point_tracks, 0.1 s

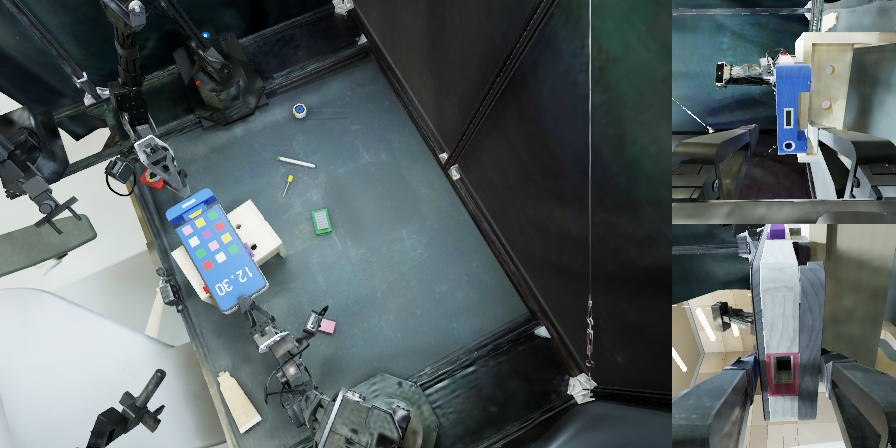R -187 156 885, -55 -80 24, -2 30 96, 34. L -337 -73 947, 54 80 -24, -1 29 96, 45. Camera 1037, 0 -30 -95
0: (275.2, 351.1, 0.857)
1: (242.4, 298.4, 0.860)
2: (247.3, 301.8, 0.911)
10: (158.2, 149.0, 0.976)
11: (187.2, 196.0, 0.978)
12: (177.3, 185.1, 0.916)

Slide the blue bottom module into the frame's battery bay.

0: (277.3, 350.8, 0.864)
1: (246.8, 299.5, 0.885)
2: (248.7, 300.9, 0.904)
10: (162.5, 152.6, 0.977)
11: (191.3, 199.7, 0.978)
12: (181.2, 188.9, 0.915)
